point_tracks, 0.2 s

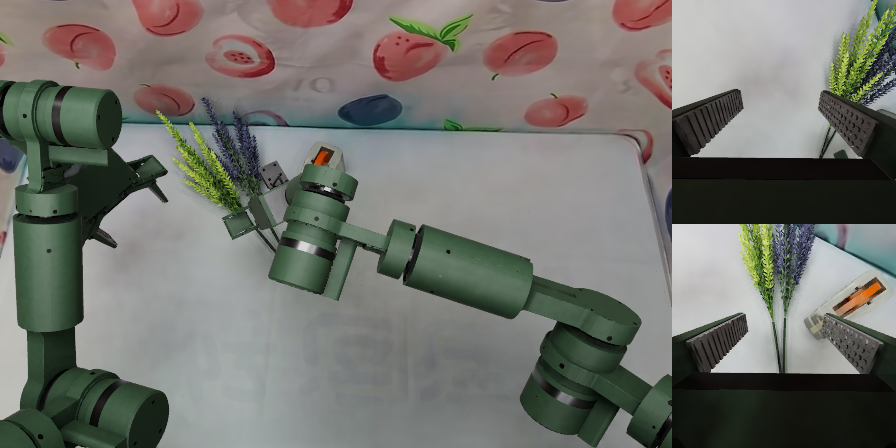R -99 -23 965, -27 5 96, 86 -43 26, 85. L -288 -6 944, 8 30 95, 72 -68 15, 85. Camera 921, 0 -46 -89
0: (285.0, 201.8, 0.850)
1: (237.3, 223.8, 0.952)
2: (300.6, 193.7, 0.979)
10: (102.4, 190.9, 0.830)
11: (164.9, 195.2, 0.952)
12: (109.2, 244.3, 0.936)

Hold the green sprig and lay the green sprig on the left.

10: (142.9, 174.2, 0.847)
11: (201.0, 183.8, 0.968)
12: (145.6, 230.7, 0.951)
